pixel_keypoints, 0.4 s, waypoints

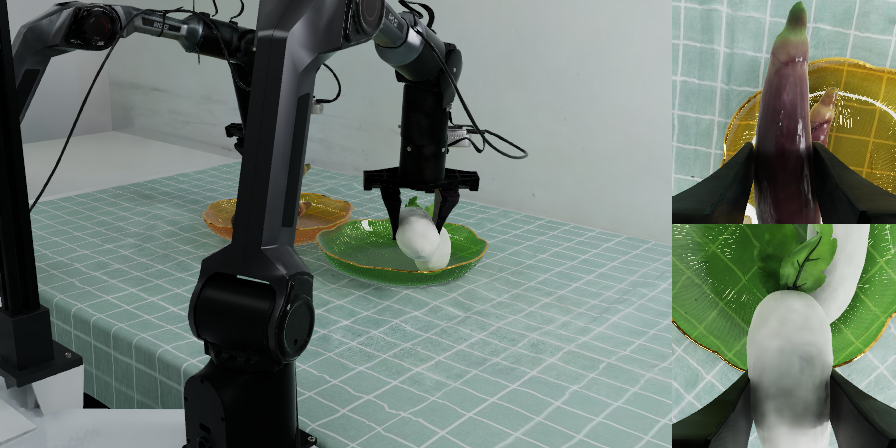R 104 6 1062, -3 87 49, 100 0 5, 47. L -113 -89 1389, 14 88 46, 82 16 -55, 39. Camera 403, 0 -96 -29

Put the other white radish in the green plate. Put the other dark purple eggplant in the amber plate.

R545363587536480585552481580 L434338431456444439447441426
